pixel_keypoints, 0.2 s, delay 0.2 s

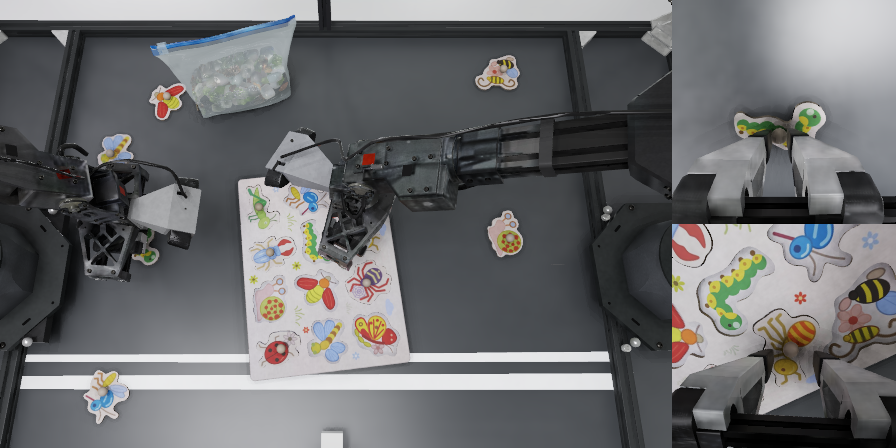R 33 7 710, 3 30 95, 49 -84 25, 31. L -284 21 716, -3 30 95, -5 95 -30, 11. Camera 704, -1 -29 -96

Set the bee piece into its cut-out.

R563374460549461464558408469 L270472465307523474309504469
